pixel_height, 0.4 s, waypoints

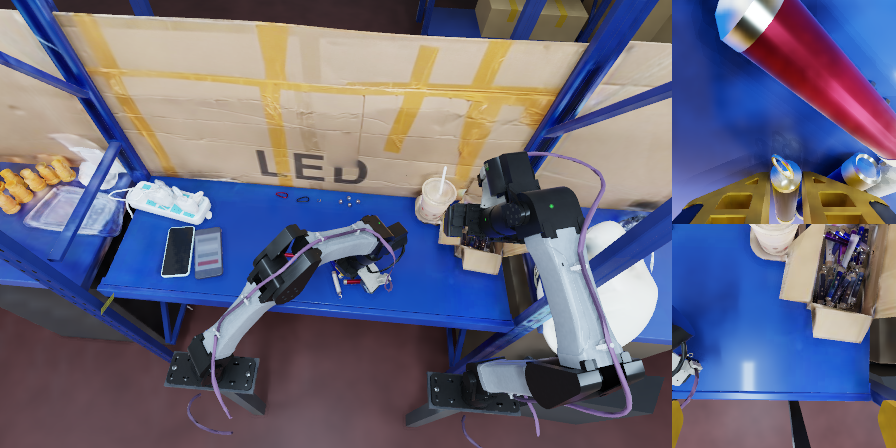R 307 654 410, 2 90 44, 100 1 -8, 93. L 48 953 466, -30 92 23, -67 -4 -74, 12. Camera 967, 2 85 53, 100 -2 0

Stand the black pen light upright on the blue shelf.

R477227313 L341252077511479479488
